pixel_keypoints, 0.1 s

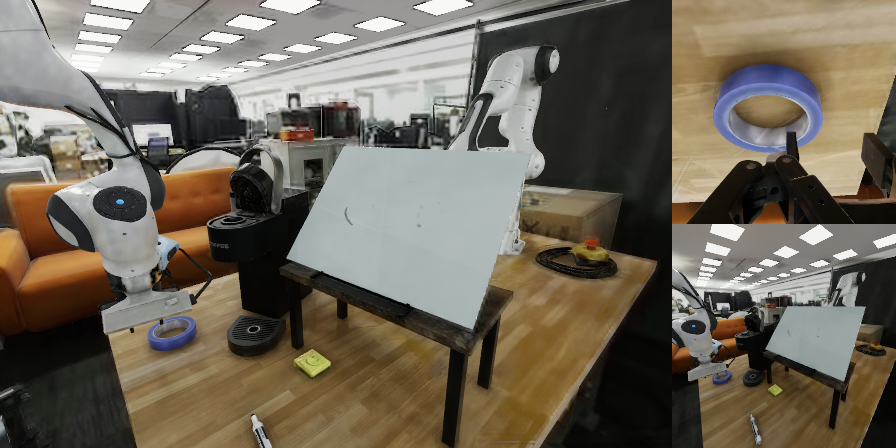R -412 214 714, -25 73 64, -84 16 -52, 52. Camera 481, -2 -96 -29

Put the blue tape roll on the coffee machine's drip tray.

R307597507330637506297652511
